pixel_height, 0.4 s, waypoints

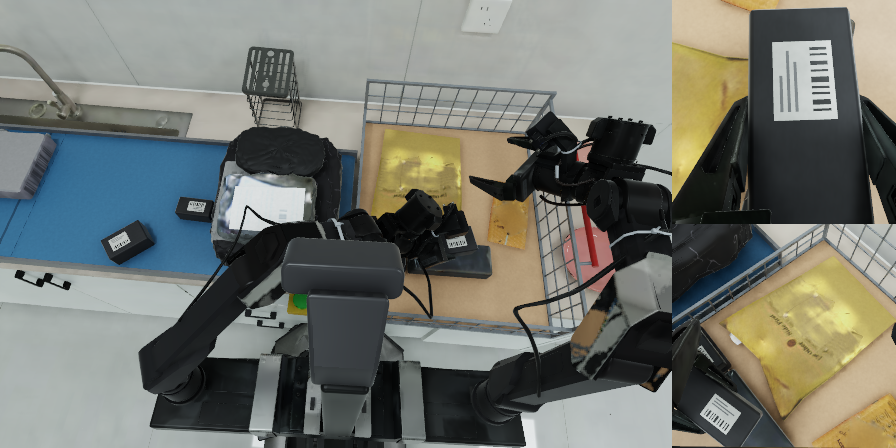R 278 586 383, -61 50 61, 71 1 70, 106. L 226 764 298, 75 63 18, 18 6 -98, 54. Camera 936, 0 91 41, 100 0 0

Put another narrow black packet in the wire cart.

R497160350500500500500 L468287103493526494459
